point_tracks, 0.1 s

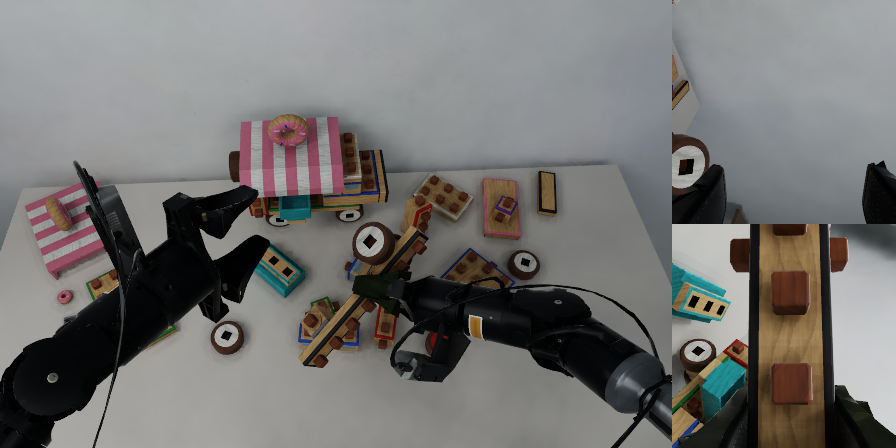R 43 82 640, -82 -12 55, -51 -28 -81, 31. L -88 -3 515, 58 -55 60, -7 -77 -64, 59. Camera 800, 0 -54 -84
0: (461.5, 309.0, 0.573)
1: (379.1, 292.5, 0.661)
2: (360.6, 285.5, 0.619)
10: (155.1, 296.5, 0.443)
11: (242.0, 190.1, 0.490)
12: (255.8, 249.9, 0.540)

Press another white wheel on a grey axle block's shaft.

0: (463.8, 310.6, 0.570)
1: (374.9, 292.5, 0.644)
2: (367.8, 289.8, 0.628)
10: (178.0, 287.0, 0.471)
11: (265.2, 196.1, 0.529)
12: (269.1, 263.8, 0.577)
